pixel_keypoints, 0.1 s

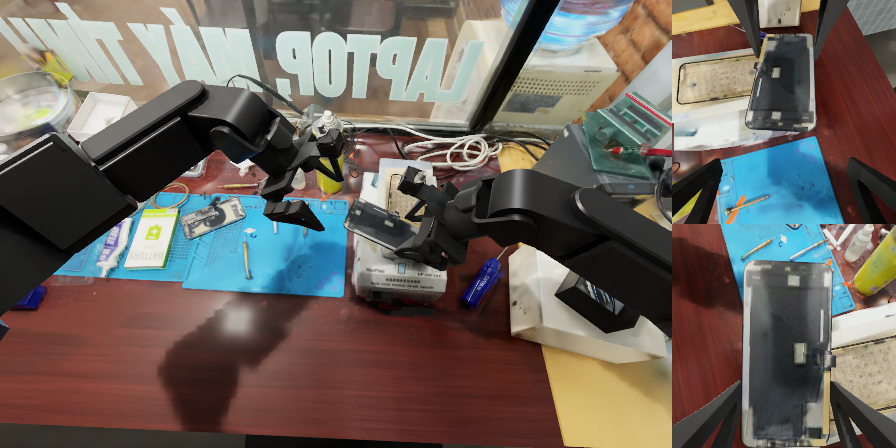R 114 17 478, -55 23 80, 36 -80 48, 66. L -14 -37 471, 64 54 55, -30 83 -47, 95. Base. Camera 630, 0 -49 -87

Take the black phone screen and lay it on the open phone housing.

R629483498558532516564496476 L439391500483516496507425501 B500500500
